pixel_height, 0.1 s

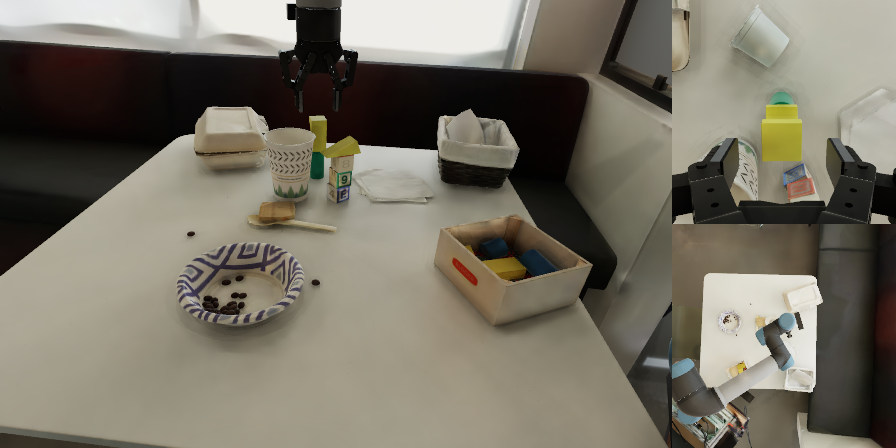R -26 204 754, 1 100 0, 98 -1 20, 55. Camera 355, 2 52 85, 100 -3 0

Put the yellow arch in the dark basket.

R318108141500500500499
